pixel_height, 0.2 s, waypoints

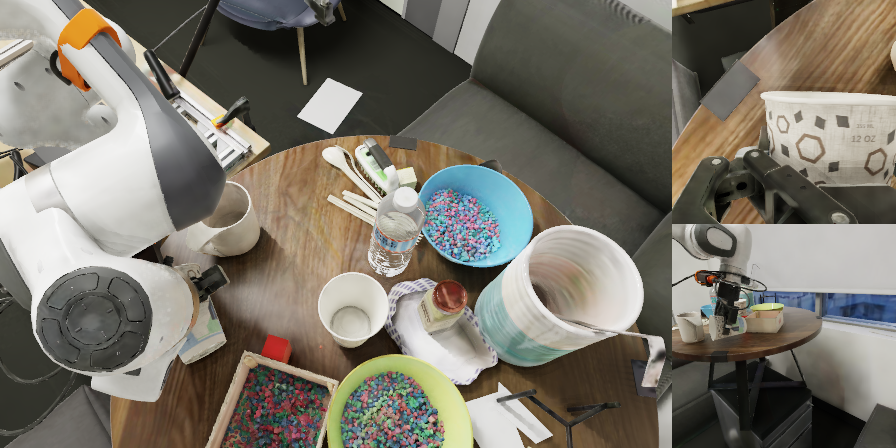R -211 605 183, -17 93 32, 84 -4 54, 77. Camera 651, 1 89 45, 100 -1 0

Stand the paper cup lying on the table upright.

R164285101500501505501
